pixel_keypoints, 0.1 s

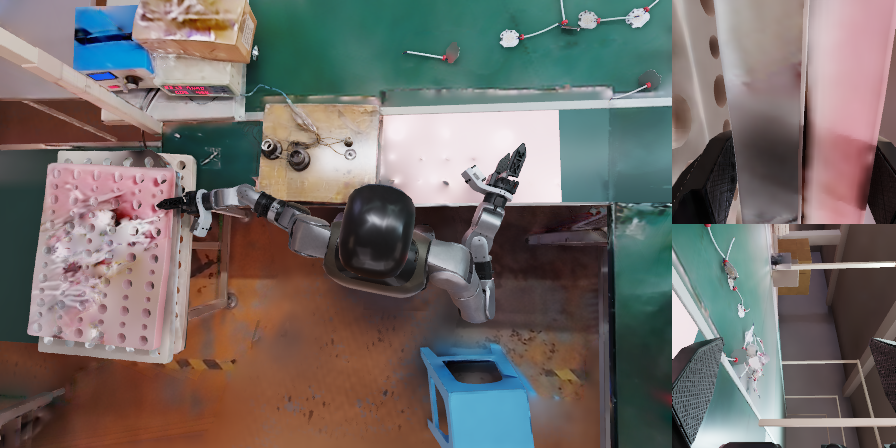R 402 -160 884, 39 -92 3, -7 -7 -100, 82. L -447 -41 1035, -98 13 13, -14 -9 -99, 58. Camera 1076, -11 -7 -99

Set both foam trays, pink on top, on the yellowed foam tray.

R657467500669403496684387504 L375469508330476530338479490
